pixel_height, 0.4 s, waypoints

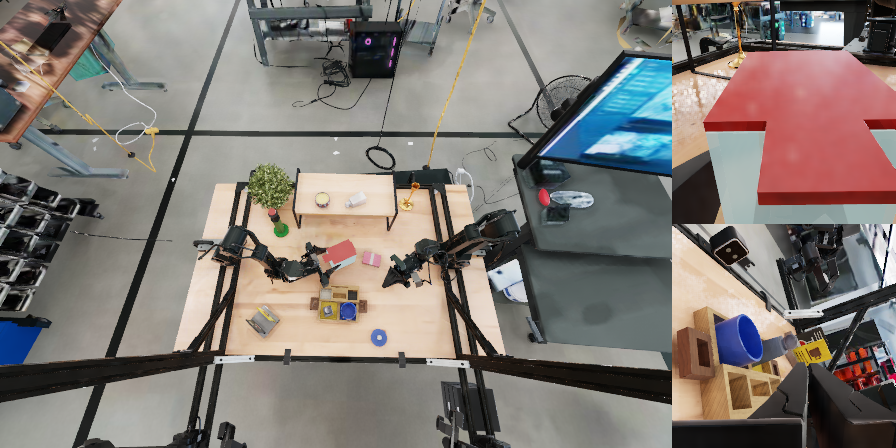R 172 908 178, -79 13 -60, -32 -92 24, 0. L -12 962 296, 89 14 43, 43 -1 -90, 70. Camera 1037, 0 91 42, 100 0 0

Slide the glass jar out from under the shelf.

R385285129 L335260075500505500490
